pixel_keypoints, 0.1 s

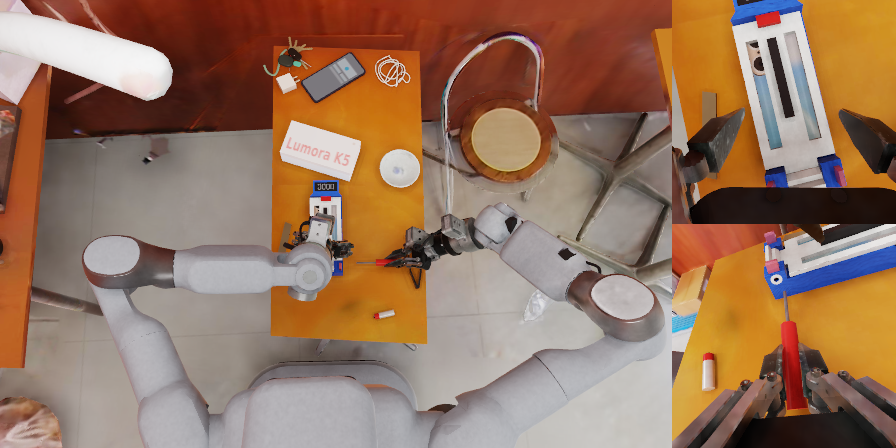R 127 95 1368, -74 30 60, -1 -90 44, 16. L -24 32 1355, 10 -19 98, 98 21 -6, 85. Camera 1391, 0 -25 -97

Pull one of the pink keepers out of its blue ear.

R593537501553563503552552498 L480539494507533493474512495
